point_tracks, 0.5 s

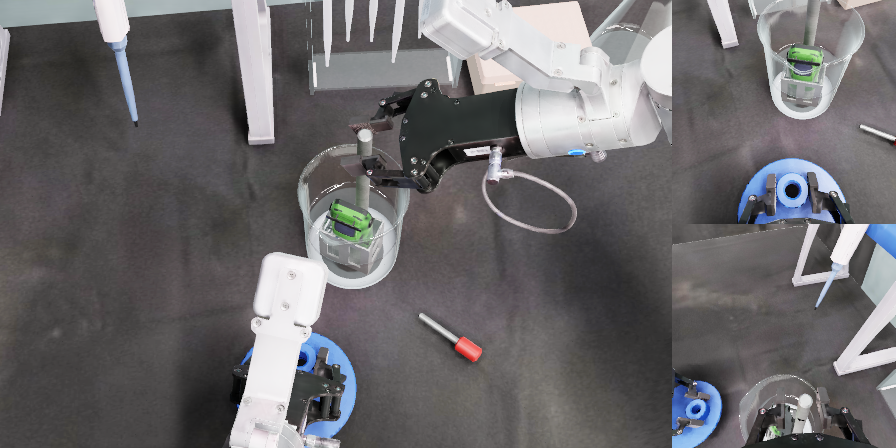R 25 -64 725, -85 9 52, 17 -88 44, 30. L -31 115 763, 13 -32 94, 98 17 -8, 30. Camera 784, 0 -45 -89
0: (509.3, 122.8, 0.663)
1: (361.7, 171.2, 0.714)
2: (371.6, 118.6, 0.736)
10: (270.5, 438.1, 0.650)
11: (327.8, 366.1, 0.761)
12: (270.0, 355.6, 0.765)

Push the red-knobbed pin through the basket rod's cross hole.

0: (514.2, 122.7, 0.662)
1: (365.9, 171.6, 0.713)
2: (375.8, 118.3, 0.735)
10: (270.9, 429.6, 0.641)
11: (321.3, 356.0, 0.752)
12: (278.2, 348.3, 0.755)
